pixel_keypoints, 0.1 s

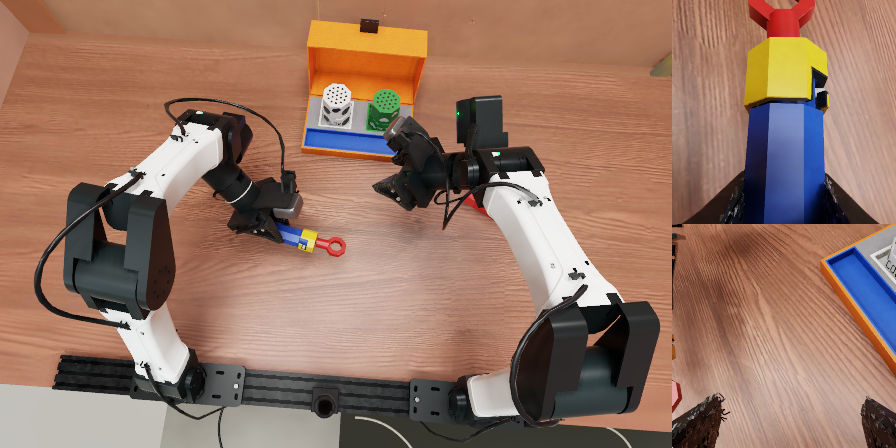R 92 -87 717, -67 -6 74, 52 -74 42, 67. L -102 14 763, 54 62 57, -25 77 -59, 32. Camera 814, 1 -32 -95

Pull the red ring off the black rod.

R606475485535515470550461480 L388438496436508502439495476
